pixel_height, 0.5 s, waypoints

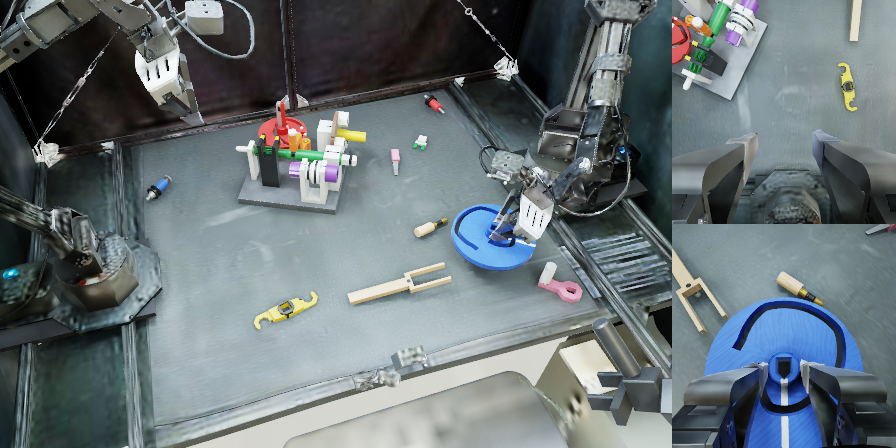R 298 778 690, -48 85 22, 40 -1 92, 27. L -220 513 698, 36 93 11, 29 0 -96, 39. Camera 864, 0 74 67, 100 0 0

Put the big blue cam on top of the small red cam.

R500161240500500494473 L193110351500500500500
